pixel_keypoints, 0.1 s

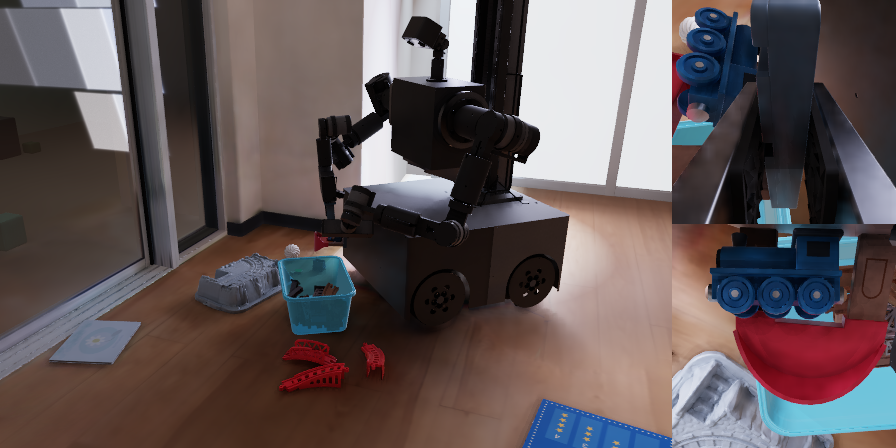R -19 -25 1977, 8 94 33, 9 32 -94, 80. L 30 32 1936, -4 15 99, 100 2 4, 11. Camera 950, 0 -94 -34

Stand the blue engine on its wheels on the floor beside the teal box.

R491443502493487505495503501 L511507500512515500507515500
